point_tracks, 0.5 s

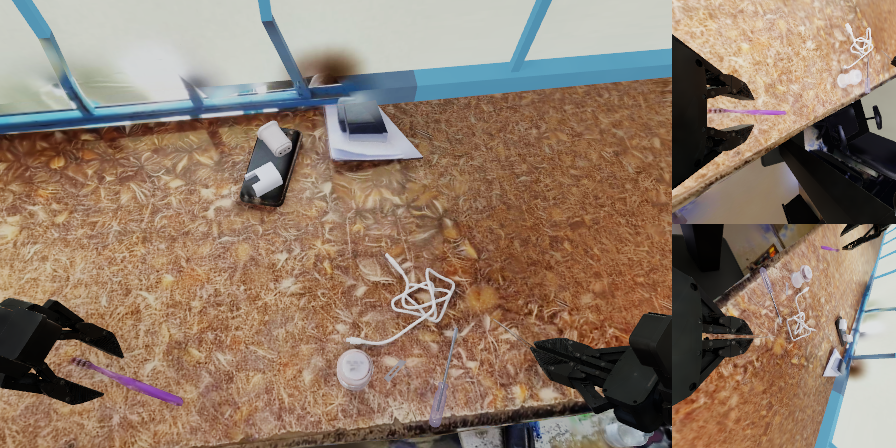R 299 187 687, -49 -7 87, 69 -65 33, 5. L -323 205 660, 39 54 75, -32 84 -44, 48. Camera 740, 0 -46 -89
0: (628.1, 383.5, 0.583)
1: (538.4, 360.1, 0.683)
2: (547.9, 347.1, 0.691)
10: (27.0, 341.3, 0.571)
11: (89.6, 396.5, 0.646)
12: (115.8, 348.5, 0.675)

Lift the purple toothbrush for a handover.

0: (617.7, 386.2, 0.602)
1: (533.0, 362.1, 0.704)
2: (540.3, 352.1, 0.710)
10: (46.0, 349.6, 0.604)
11: (103.0, 402.0, 0.678)
12: (128.3, 355.1, 0.709)
